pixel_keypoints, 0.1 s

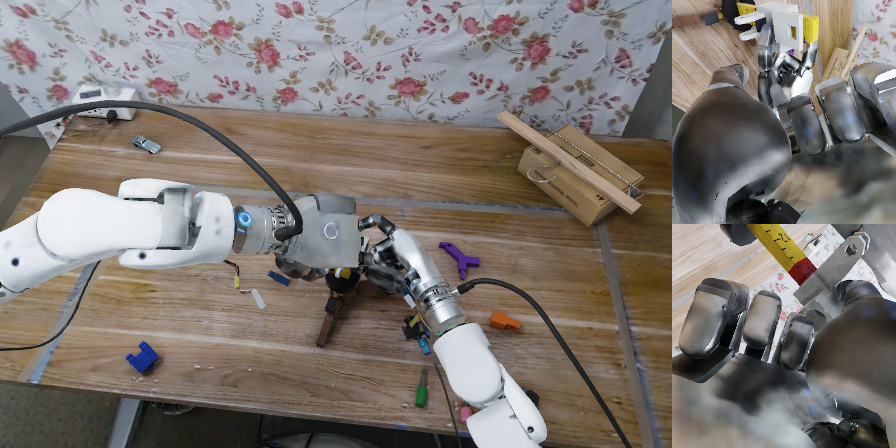R 18 31 850, -93 -30 21, -37 72 -58, 25, tips 31 -141 244, 30 -178 245, 29 -143 144, 51 -138 138, 63 -148 117. L -1 57 739, 2 18 98, 94 -34 5, 32, tips -44 149 230, -42 190 229, -14 157 133, 6 159 130, 23 168 117. Camera 891, 0 -60 -80

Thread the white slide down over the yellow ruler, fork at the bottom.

R580578529513536519509550537t500500500i500500500 L497543500517549500480570500t500500500i500499500m500500500r500500500
